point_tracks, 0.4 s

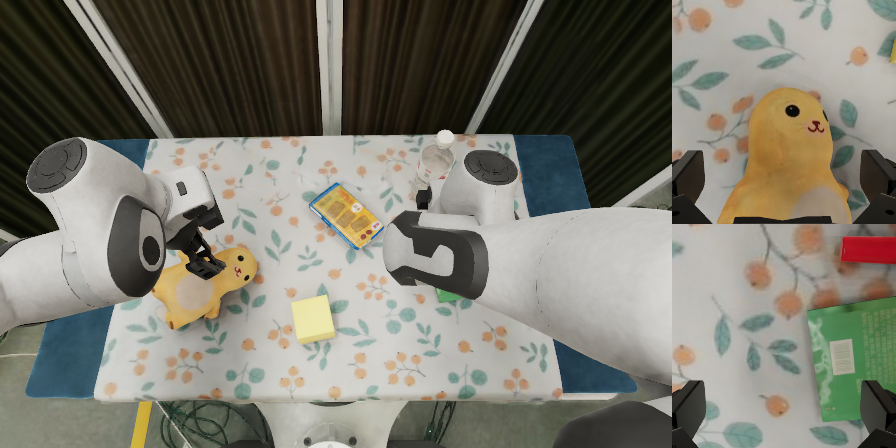R 183 84 831, -5 49 87, 100 -1 7, 85. L -218 35 736, 20 29 93, 43 83 -35, 85. Camera 868, -2 -39 -92
0: (446.1, 239.0, 0.727)
1: (402.7, 267.3, 0.828)
2: (455.2, 266.2, 0.835)
10: (172.0, 223.9, 0.624)
11: (221.0, 270.3, 0.718)
12: (201.5, 219.1, 0.755)

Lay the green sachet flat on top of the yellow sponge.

0: (462.7, 245.3, 0.724)
1: (419.6, 272.0, 0.829)
2: (471.6, 265.7, 0.836)
10: (169.6, 223.0, 0.615)
11: (219.5, 270.5, 0.708)
12: (200.0, 218.7, 0.746)
